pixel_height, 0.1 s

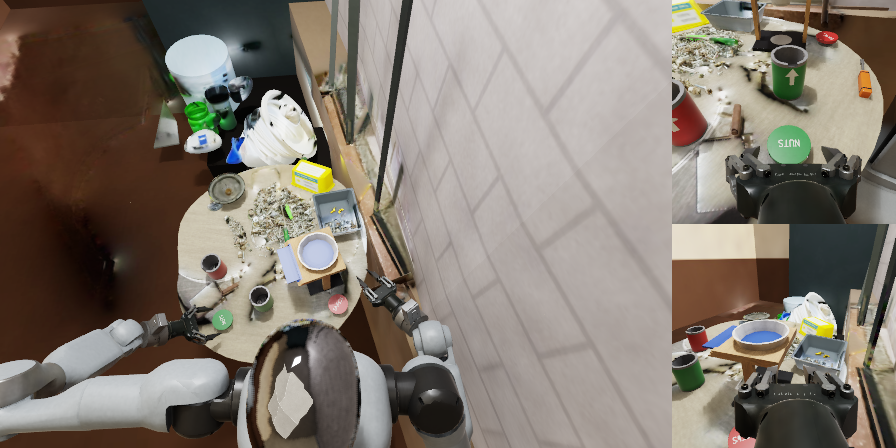R 91 1071 361, -56 37 74, 80 0 60, 37. L -405 1241 250, 64 71 31, 45 -1 -89, 91. Camera 1281, 0 89 45, 100 -1 0

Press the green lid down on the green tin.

R363275209500500500499 L219320034501500500501
